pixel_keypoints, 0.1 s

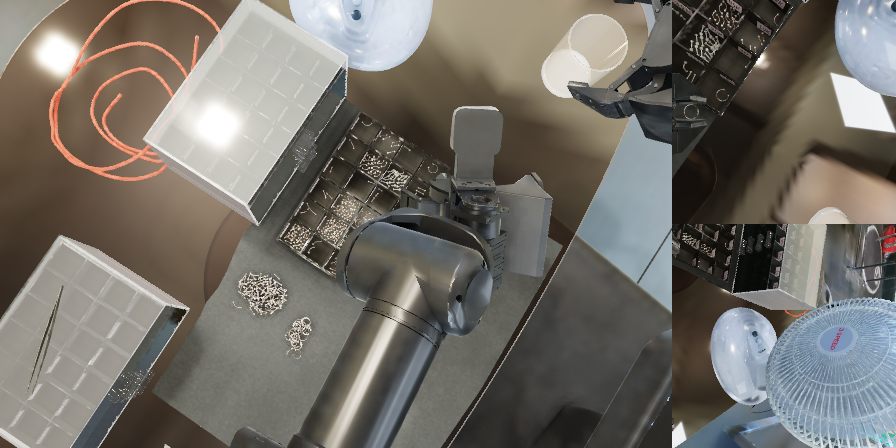R 252 -193 783, -74 -28 61, 42 -90 11, 105. L 144 -46 939, 2 -34 94, 100 3 -1, 11. Camera 976, 0 -16 -99

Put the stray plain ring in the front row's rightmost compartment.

R856248500 L620487508617437506601436506
